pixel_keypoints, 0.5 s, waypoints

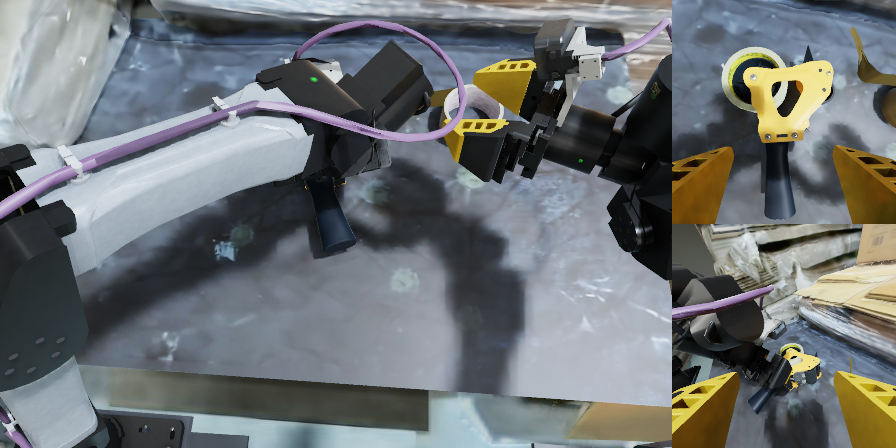R 138 -125 514, -87 -39 31, 50 -69 52, 81. L -14 -95 637, -10 -13 99, 97 -22 7, 88. Camera 663, -5 -40 -92

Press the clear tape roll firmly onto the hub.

R752378500613365498651278502 L499391509533382508448408507
